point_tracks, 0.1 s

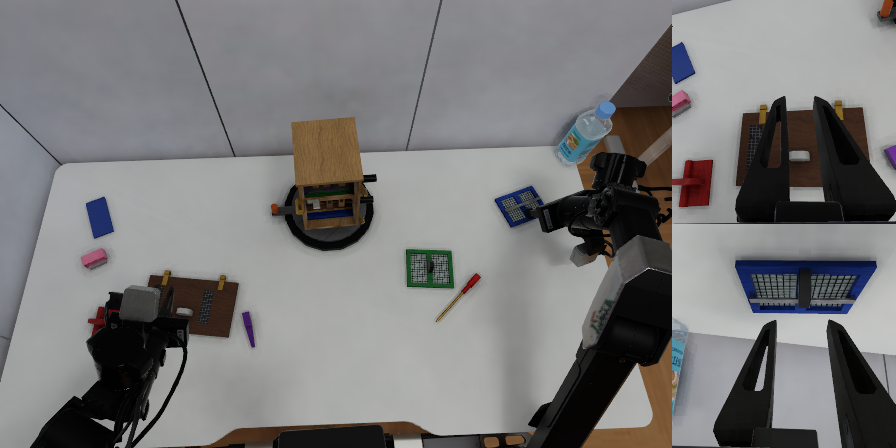R 418 -28 917, -17 -6 98, -94 33 -14, 32. L -275 111 721, -2 -63 78, 98 13 13, 19. Camera 879, -1 -42 -91
0: (584.6, 212.1, 0.799)
1: (553.9, 205.8, 0.920)
2: (531.4, 214.1, 0.913)
10: (139.3, 358.4, 0.627)
11: (175.7, 294.9, 0.723)
12: (150.5, 292.3, 0.718)

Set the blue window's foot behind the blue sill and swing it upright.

0: (576.9, 213.7, 0.816)
1: (545.4, 208.3, 0.937)
2: (527.1, 215.2, 0.930)
10: (139.4, 358.4, 0.627)
11: (175.6, 294.9, 0.723)
12: (150.8, 292.3, 0.718)
